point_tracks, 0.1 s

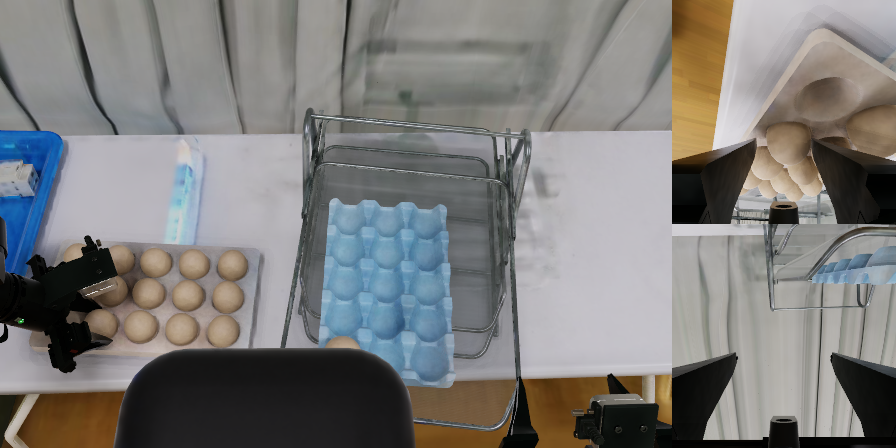R 217 156 655, -5 -73 68, -100 2 -6, 86. L -310 131 904, 46 33 82, -44 -72 54, 52. Camera 856, 3 -59 -80
0: (608.3, 519.8, 0.573)
1: (621.9, 388.0, 0.659)
2: (512.1, 391.5, 0.652)
10: (19.8, 302.8, 0.805)
11: (90.2, 303.3, 0.923)
12: (104.3, 347.6, 0.885)

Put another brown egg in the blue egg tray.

0: (608.4, 519.7, 0.573)
1: (622.0, 388.0, 0.658)
2: (512.1, 391.4, 0.652)
10: (19.9, 302.7, 0.805)
11: (91.5, 306.5, 0.920)
12: (103.1, 342.9, 0.889)
